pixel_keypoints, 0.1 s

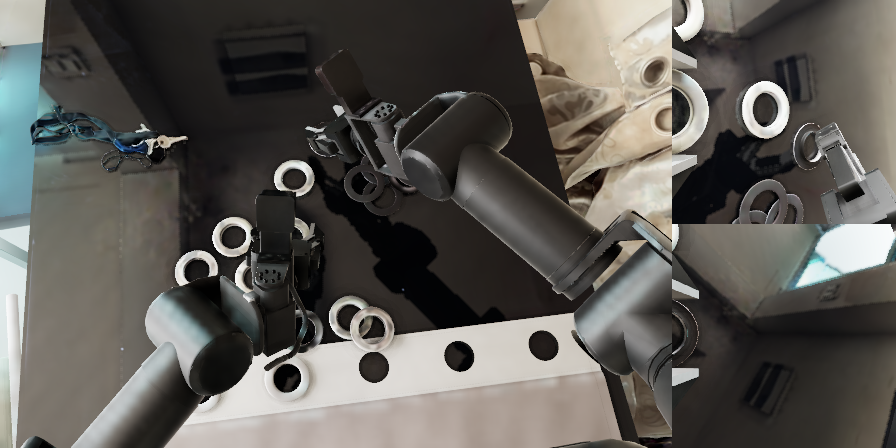R -15 -162 899, -46 -26 85, 75 -63 21, 53. L -71 12 849, 3 -44 90, 100 5 -1, 65. Camera 843, 0 -33 -94

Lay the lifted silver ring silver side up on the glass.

R528375522474382520510341521 L446578518478521516432517516
